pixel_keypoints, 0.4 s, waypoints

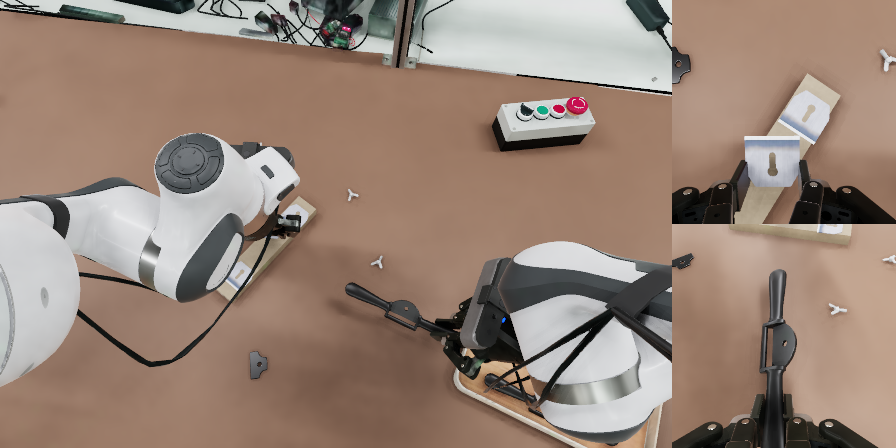R 167 167 712, -51 16 85, 44 -80 41, 19. L -116 14 797, 8 21 97, 99 6 -10, 44. Camera 771, 0 -46 -89

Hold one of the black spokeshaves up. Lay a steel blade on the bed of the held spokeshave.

R639666549581668548586652537 L425511485450531489442513488
